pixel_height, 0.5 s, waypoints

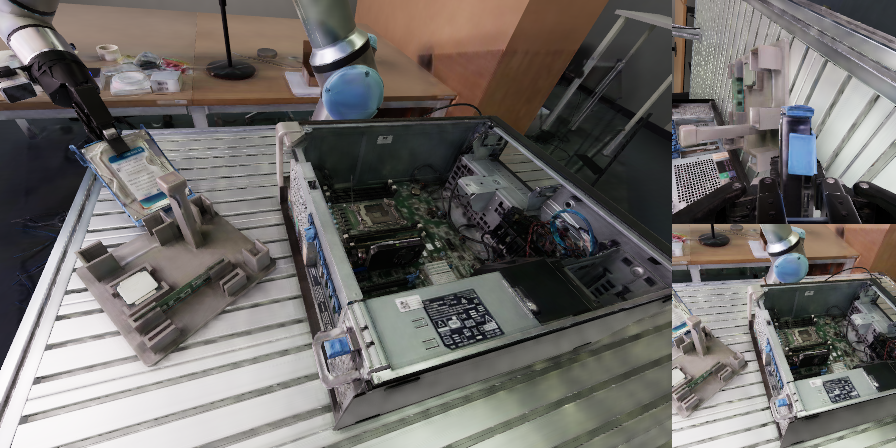R -349 325 450, 63 57 -52, -44 82 36, 26. Camera 414, 9 72 69, 99 -12 0

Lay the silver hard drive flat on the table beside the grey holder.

R120155074500500500519
